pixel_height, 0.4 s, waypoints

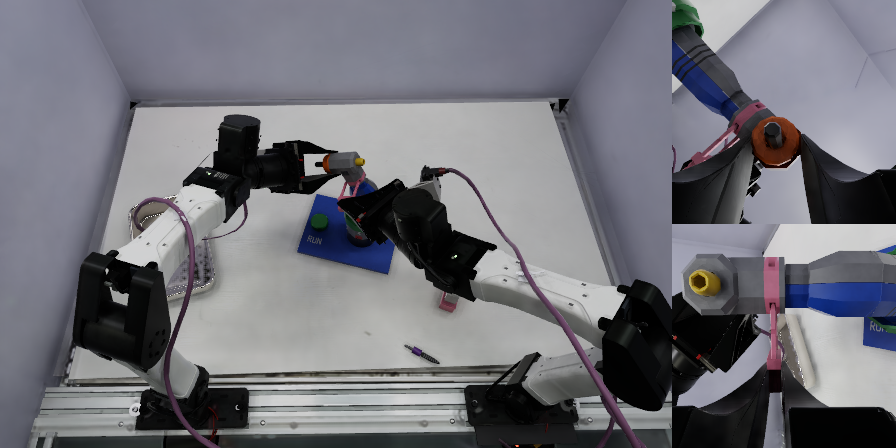R 28 739 465, -47 33 82, 43 90 -12, 10. L -9 720 539, 76 44 48, -9 -65 75, 38. Camera 969, 0 87 50, 100 -1 0

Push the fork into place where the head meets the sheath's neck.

R351199229500500500490 L329164249500500500462
